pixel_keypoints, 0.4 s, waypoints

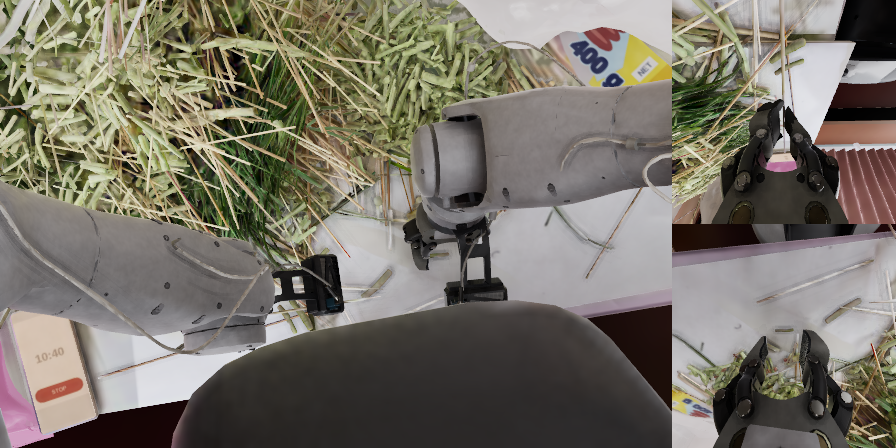R 135 34 1001, 3 42 91, -99 11 -2, 45. L -110 116 970, 0 18 98, 16 97 -18, 1. Camera 1033, 0 -17 -99

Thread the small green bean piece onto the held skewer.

R612485519625539517580547517 L401627500414647500411628499
